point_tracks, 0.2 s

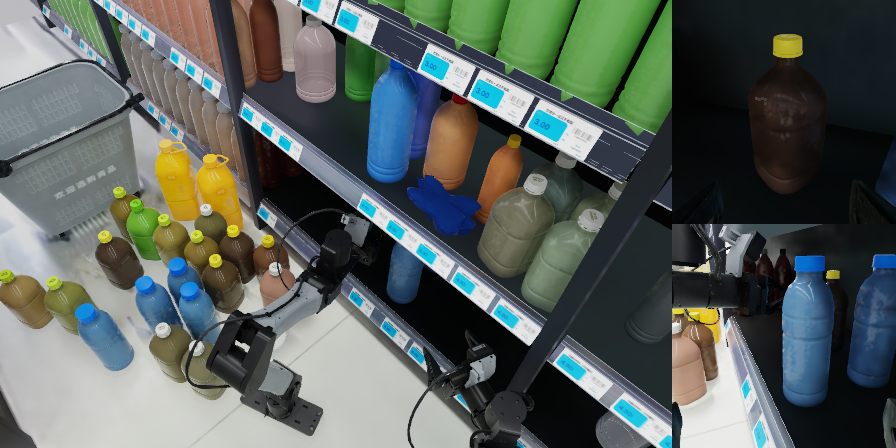R 230 248 993, -38 -73 57, 92 -29 25, 98. L 82 9 1208, 50 -55 67, 87 38 -33, 62. Camera 1197, 0 -66 -75
0: (480.8, 400.0, 0.925)
1: (423.1, 355.6, 0.978)
2: (472.8, 335.1, 1.007)
10: (345.7, 256.7, 1.128)
11: (383.8, 234.1, 1.194)
12: (354.5, 221.6, 1.221)

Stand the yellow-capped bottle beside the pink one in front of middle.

0: (480.7, 400.0, 0.925)
1: (422.9, 355.7, 0.978)
2: (472.8, 335.1, 1.007)
10: (327.9, 275.9, 1.090)
11: (365.3, 251.3, 1.165)
12: (334.6, 239.4, 1.188)
